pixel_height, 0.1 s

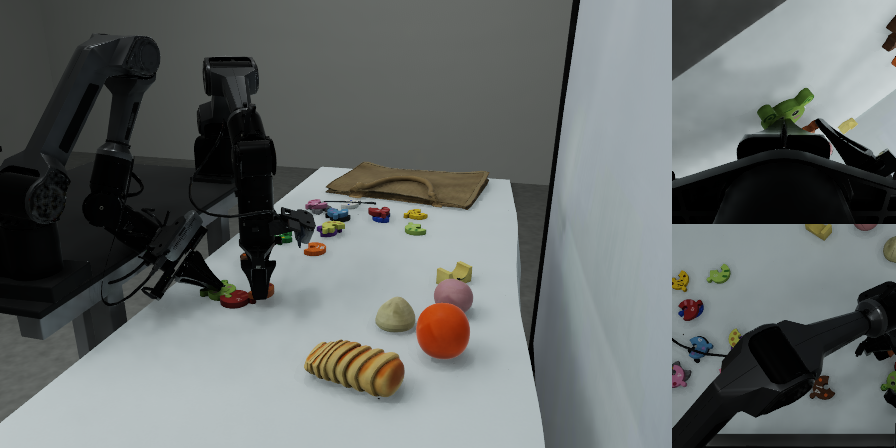R -209 435 898, 79 62 1, 42 -55 72, 0. L -129 430 891, 0 100 2, -14 -2 99, 59. Camera 459, 0 34 94, 100 0 0

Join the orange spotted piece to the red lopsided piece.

R213287019500501503500 L258282031498500500459
